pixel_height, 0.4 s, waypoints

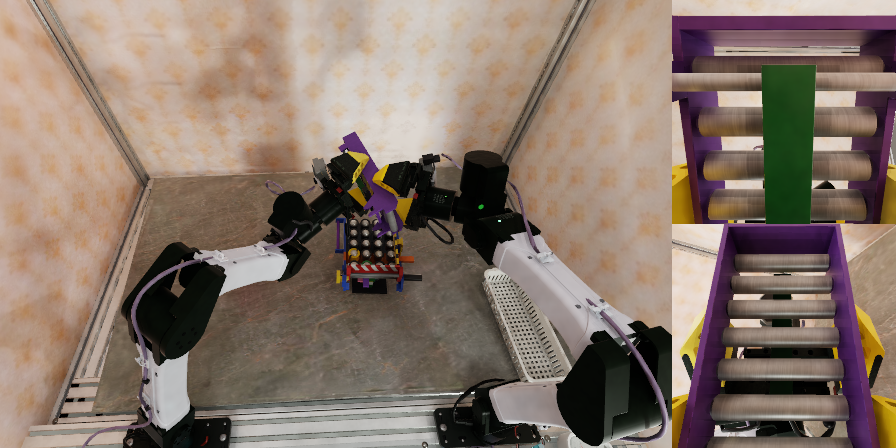R 101 501 478, -88 20 43, 29 94 17, 92. L 72 499 529, 76 -34 56, -29 -94 -17, 88. Camera 833, 1 78 62, 100 -2 0

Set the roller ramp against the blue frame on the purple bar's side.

R380192331500499500501 L368175331500501501459
